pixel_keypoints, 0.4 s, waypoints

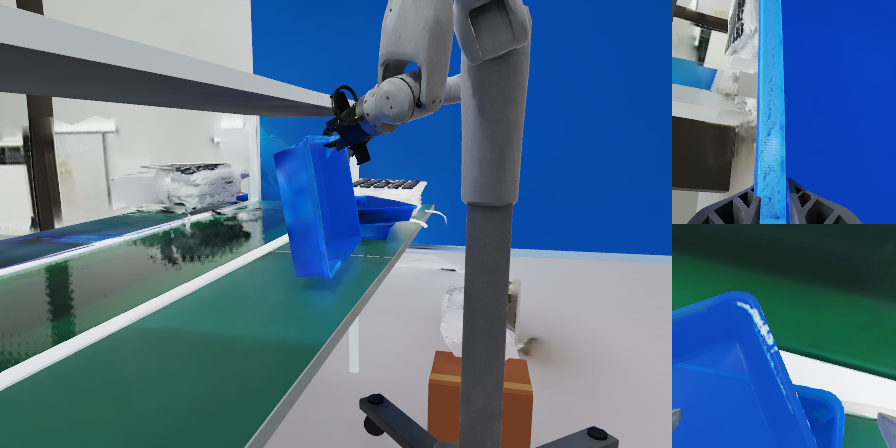R 12 -185 1599, -57 81 15, 3 -16 99, 82. L -27 -166 1032, -59 16 79, 37 92 9, 9. Camera 269, -1 -99 -17

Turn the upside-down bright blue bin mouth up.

L499338509474389508468377510
